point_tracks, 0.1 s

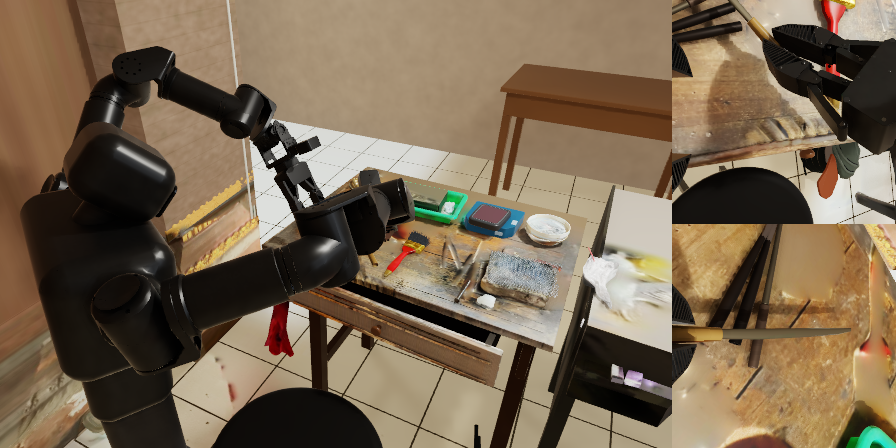R 77 40 1297, -13 29 95, 98 -11 17, 12. L -56 -21 1269, 47 87 15, -59 43 -69, 50. Camera 765, 0 -85 -53
0: (373.9, 226.1, 1.184)
1: (358.8, 239.7, 1.295)
2: (370.5, 238.3, 1.300)
10: (292.9, 175.6, 1.251)
11: (306.5, 221.8, 1.245)
12: (322.9, 210.7, 1.293)

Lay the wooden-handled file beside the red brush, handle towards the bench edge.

0: (371.9, 226.2, 1.187)
1: (363.7, 238.8, 1.301)
2: (371.1, 238.5, 1.302)
10: (292.9, 175.6, 1.251)
11: (306.4, 221.9, 1.245)
12: (323.0, 210.6, 1.293)
